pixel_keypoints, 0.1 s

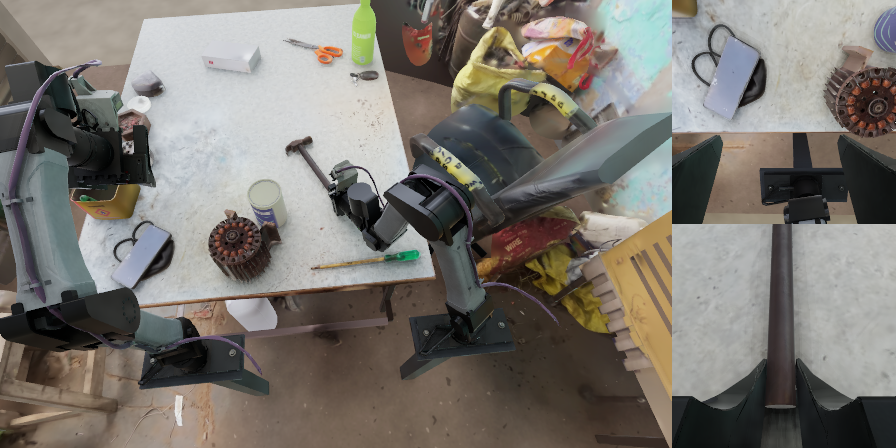R -8 -92 1016, -50 -60 63, 85 -47 23, 20. L -394 -81 669, -5 -2 100, 100 -6 5, 87. Camera 861, -2 -49 -87

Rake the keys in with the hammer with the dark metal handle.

R519470497495435503501431498 L251424500322434500264438500
